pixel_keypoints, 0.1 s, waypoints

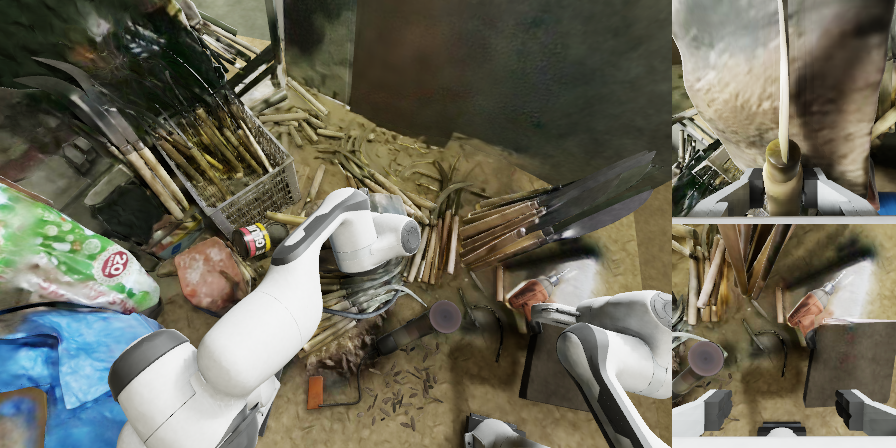R 564 248 802, 0 35 94, 97 22 -9, 78. L 6 6 889, -52 -7 85, -10 100 2, 26. Camera 1159, 1 -38 -92

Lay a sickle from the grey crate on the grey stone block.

L528510498501509498502498498
